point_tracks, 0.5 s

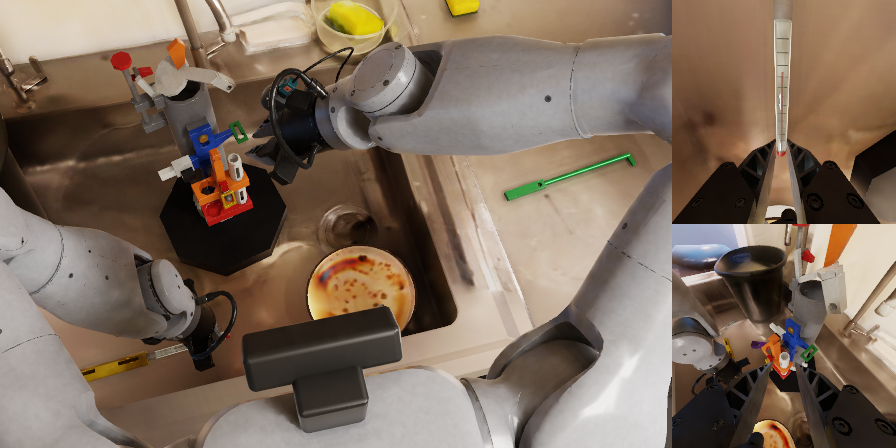R -104 -103 903, -70 10 71, 29 -87 41, 26. L -186 179 1131, 25 36 90, -31 -85 42, 11. Camera 1115, 0 -44 -90
0: (318.2, 125.6, 0.817)
1: (249.0, 159.0, 0.893)
2: (261.2, 129.5, 0.912)
10: (188.4, 317.0, 1.023)
11: (219.0, 325.7, 1.138)
12: (223.6, 343.4, 1.125)

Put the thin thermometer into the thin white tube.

0: (318.3, 125.7, 0.818)
1: (249.2, 158.9, 0.894)
2: (261.2, 129.8, 0.912)
10: (194.5, 315.2, 1.025)
11: (224.9, 327.2, 1.137)
12: (227.9, 338.5, 1.129)
